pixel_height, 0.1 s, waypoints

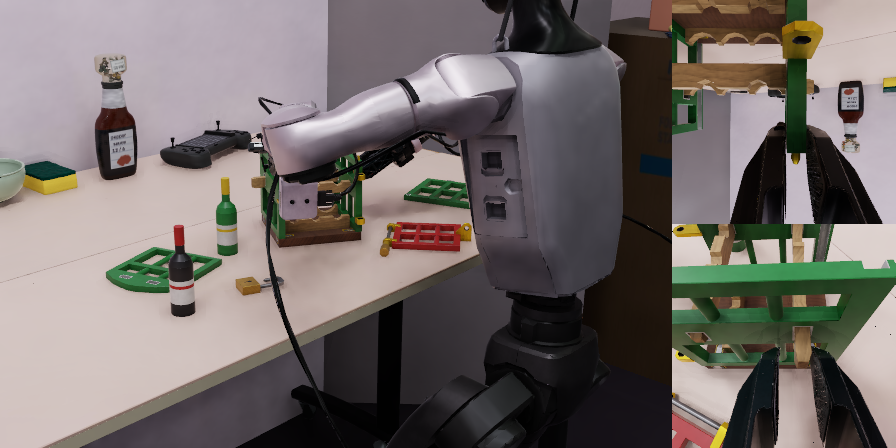R 32 388 1375, -80 54 -25, -29 2 96, 18. L -79 347 1259, -25 49 83, -96 -1 -28, 10. Camera 466, 0 32 95, 100 0 0

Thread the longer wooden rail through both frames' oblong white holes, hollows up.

R355172080500501502499 L281172113497500499490
